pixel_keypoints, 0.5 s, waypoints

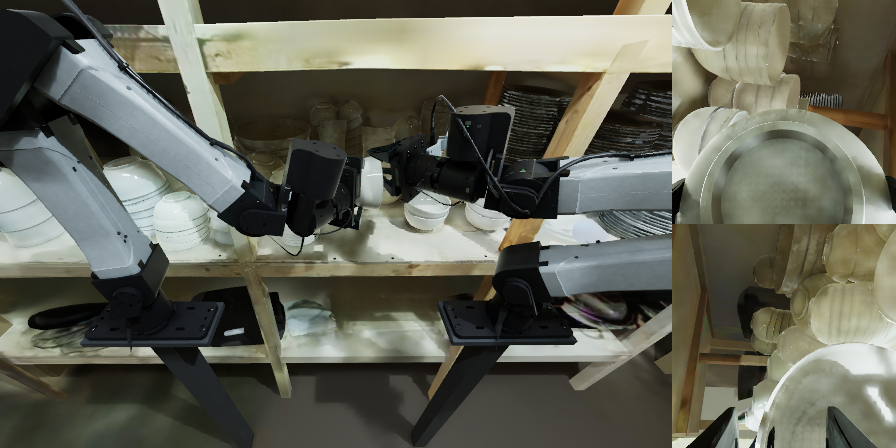R 78 -121 491, -65 -34 68, 22 77 60, 39. L 43 -78 506, 49 -37 79, 1 -90 -43, 86. Camera 427, 1 -79 -61

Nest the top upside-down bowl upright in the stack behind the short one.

R598419487540392513541406465 L489471504522414516520471493
